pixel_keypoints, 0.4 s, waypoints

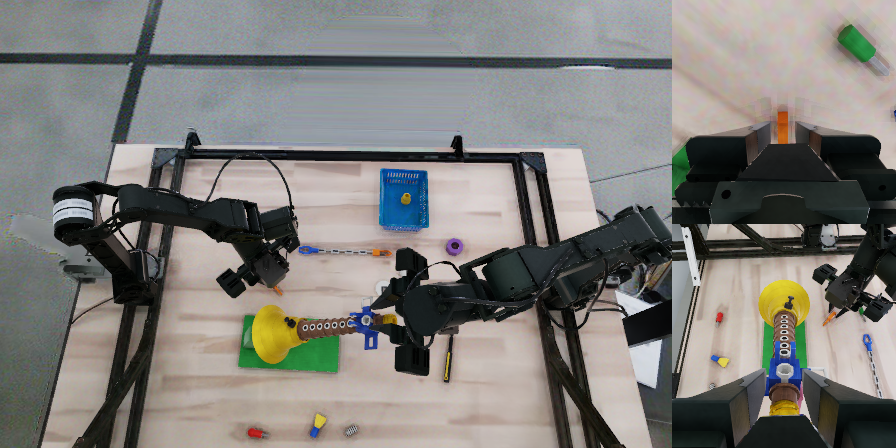R 65 152 777, -69 27 67, 5 -91 42, 30. L -152 120 1069, 18 58 79, 74 -62 28, 20. Camera 1045, 0 -42 -91

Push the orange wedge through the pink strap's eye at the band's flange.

R600622500539664499540615501 L416540506439575504428590506
